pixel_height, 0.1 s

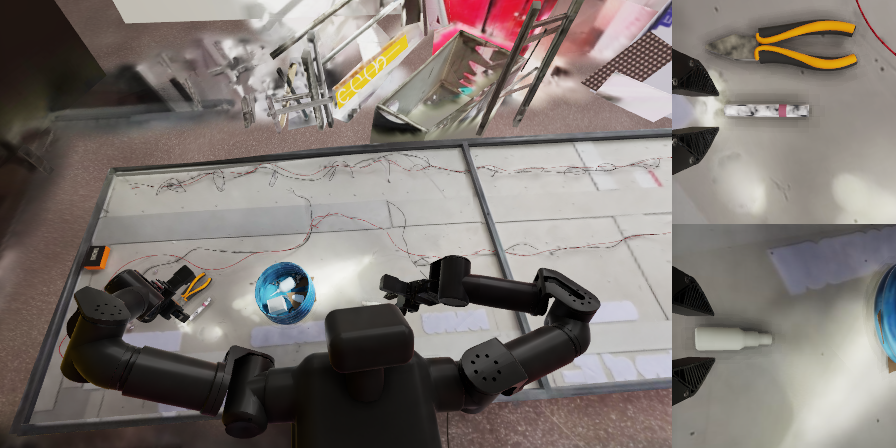R 187 1148 304, -36 93 9, 23 -1 97, 38. L -531 1174 272, 0 100 0, 78 0 -63, 28. Camera 1229, 1 88 48, 100 -1 0

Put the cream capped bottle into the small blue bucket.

R382305060499500500512 L183315055500500500501
